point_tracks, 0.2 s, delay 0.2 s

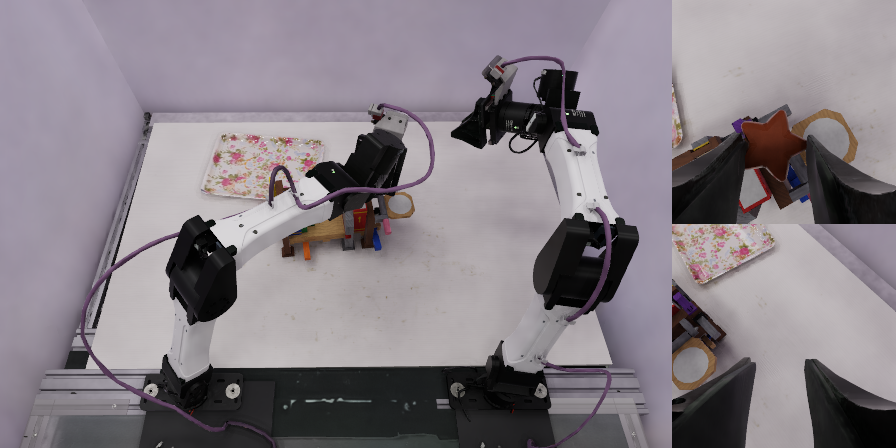R 260 -202 924, -75 -28 60, 61 -63 47, 35. L 93 -109 935, 31 -41 86, 93 31 -19, 45. Camera 952, 0 -53 -85
0: (519.8, 134.9, 0.851)
1: (455.4, 133.1, 0.911)
2: (468.2, 118.9, 0.937)
10: (366.1, 191.9, 0.833)
11: (395.5, 176.2, 0.929)
12: (365.8, 167.4, 0.942)

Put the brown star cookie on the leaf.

0: (519.7, 135.0, 0.851)
1: (455.3, 133.2, 0.910)
2: (468.3, 118.9, 0.937)
10: (384.3, 202.5, 0.845)
11: (403.9, 182.9, 0.943)
12: (395.0, 179.9, 0.948)
